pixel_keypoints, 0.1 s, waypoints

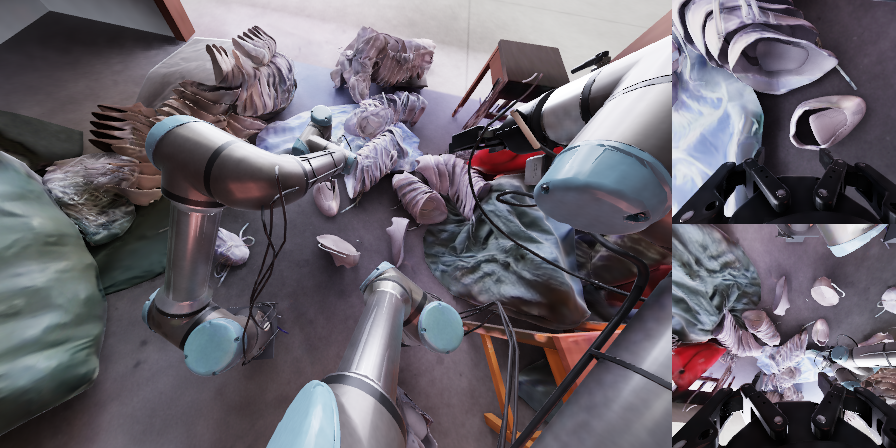R 293 -165 435, -7 -13 99, -100 5 -7, 87. L -63 -283 977, -5 29 95, -17 94 -30, 88. Camera 953, 3 -36 -93

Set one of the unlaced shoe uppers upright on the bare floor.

L489397528487434524490406524
